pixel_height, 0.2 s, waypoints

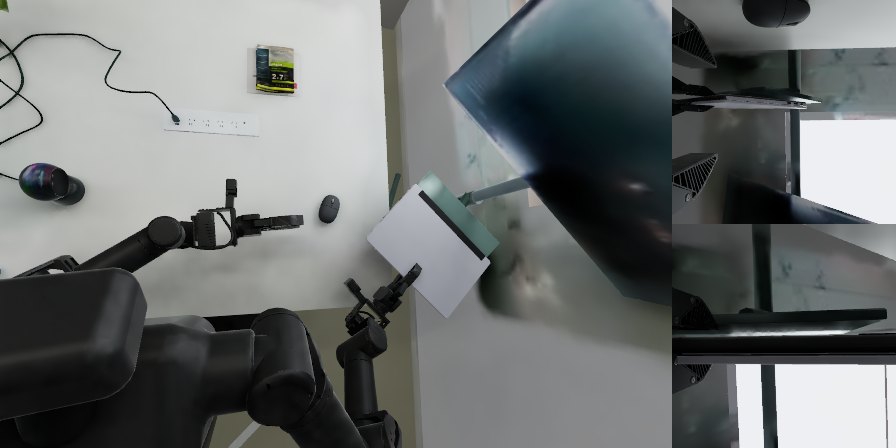R 460 868 -25, 71 -4 71, -1 -100 -5, 18. L 103 840 102, 99 1 11, 1 -100 0, 77. Camera 994, 23 97 11, 97 -23 0

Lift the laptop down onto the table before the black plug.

R420266144503500496482 L301222154500500500499
